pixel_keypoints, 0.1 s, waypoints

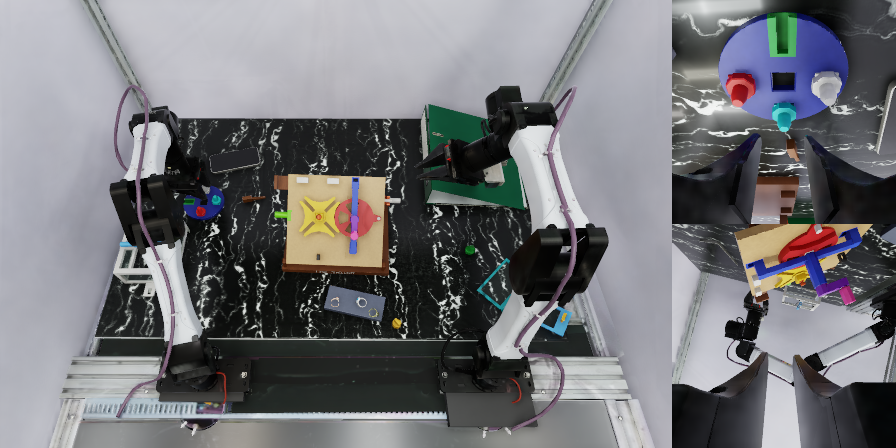R 183 -108 862, -59 27 76, 6 96 -28, 20. L -356 -91 1106, 2 51 86, 2 -86 51, 37. Camera 968, -1 -51 -86

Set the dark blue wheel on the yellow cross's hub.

R636388499586410500589436500 L357412513374439513370468509
